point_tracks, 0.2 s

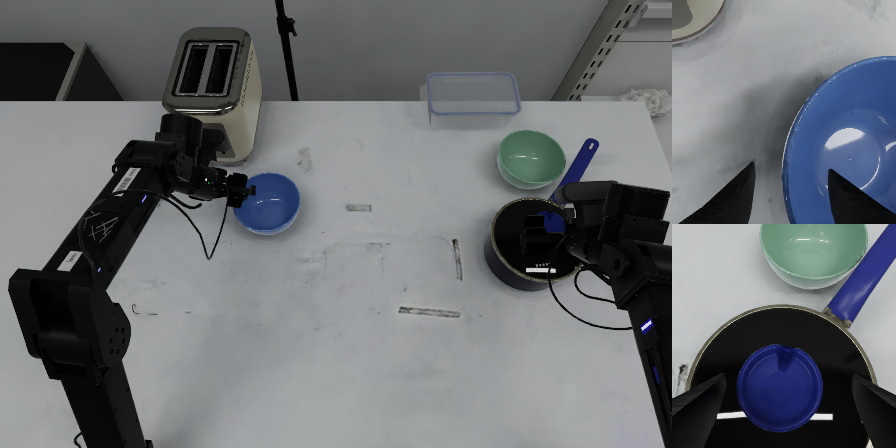R 361 5 722, 1 -21 98, 100 -3 -1, 81. L -193 -58 851, 35 12 93, 91 18 -36, 39. Camera 795, -3 -45 -89
0: (597.4, 245.4, 0.605)
1: (524.4, 227.6, 0.723)
2: (586.5, 226.0, 0.722)
10: (196.6, 180.9, 0.740)
11: (249.2, 196.5, 0.840)
12: (223.7, 191.7, 0.862)

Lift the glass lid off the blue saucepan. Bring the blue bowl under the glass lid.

0: (592.4, 242.6, 0.615)
1: (523.9, 224.6, 0.733)
2: (580.3, 223.3, 0.732)
10: (199.7, 181.6, 0.748)
11: (249.9, 196.3, 0.850)
12: (227.7, 192.1, 0.869)
